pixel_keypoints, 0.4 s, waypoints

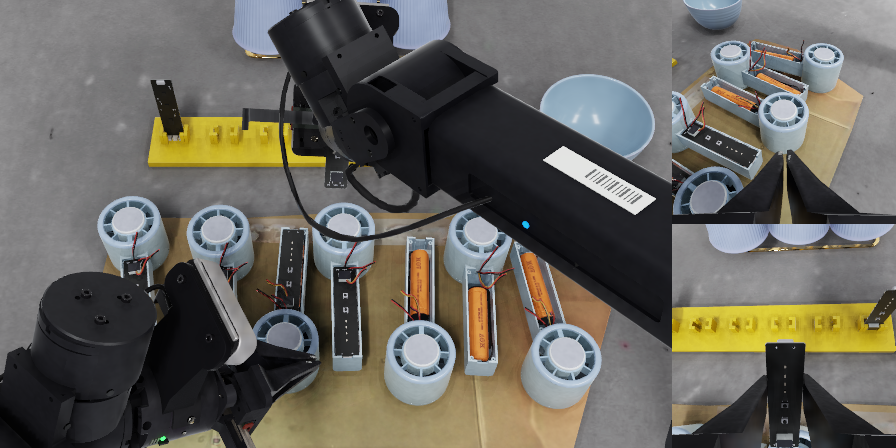R 4 -91 725, -11 -13 99, 99 4 12, 19. L -26 105 602, 77 -7 63, 47 73 -49, 0. Camera 700, 0 -55 -83

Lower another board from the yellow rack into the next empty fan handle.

R620398498560482487590488487 L424739568556706560543675558
